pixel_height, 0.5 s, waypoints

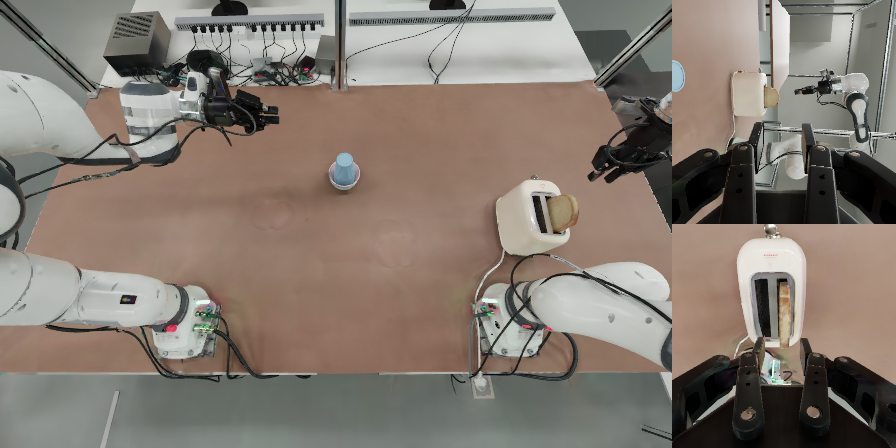R 684 600 351, -2 98 -21, 100 0 -9, 36. L -174 563 527, 99 12 1, 12 -99 1, 29. Camera 932, -1 94 35, 100 1 0

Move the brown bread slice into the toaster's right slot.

R599163340494500501499 L274115369500500500501
